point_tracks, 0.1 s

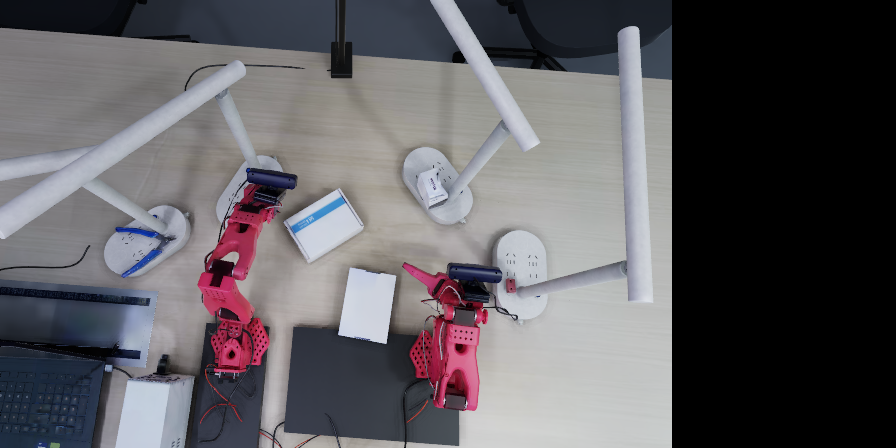R 209 105 836, 8 -23 97, 88 48 4, 115. L -125 -80 892, 10 -41 91, -99 -16 4, 0. Camera 885, -1 -26 -97
0: (455.8, 303.6, 0.720)
1: (413.7, 261.6, 0.834)
2: (474.3, 294.8, 0.839)
10: (260.0, 206.7, 0.784)
11: (270.5, 184.2, 0.893)
12: (280.1, 185.7, 0.892)

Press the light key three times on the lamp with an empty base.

10: (259.5, 202.5, 0.774)
11: (270.4, 178.2, 0.881)
12: (280.1, 179.7, 0.880)
